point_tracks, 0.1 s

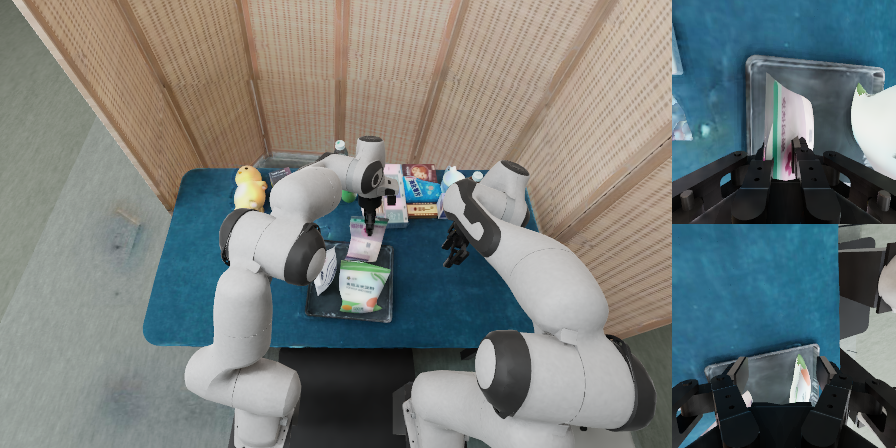R 325 89 1045, -25 67 70, -16 69 -71, 61. L 113 21 1211, 4 80 60, -6 60 -80, 10. Camera 1193, 1 -51 -86
0: (468.5, 227.5, 0.961)
1: (446.6, 244.5, 1.074)
2: (448.3, 265.3, 1.017)
10: (369.9, 200.5, 1.139)
11: (369.5, 233.0, 1.199)
12: (369.4, 227.6, 1.223)

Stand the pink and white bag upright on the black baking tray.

10: (370.0, 210.5, 1.135)
11: (370.0, 241.1, 1.202)
12: (369.8, 237.2, 1.218)
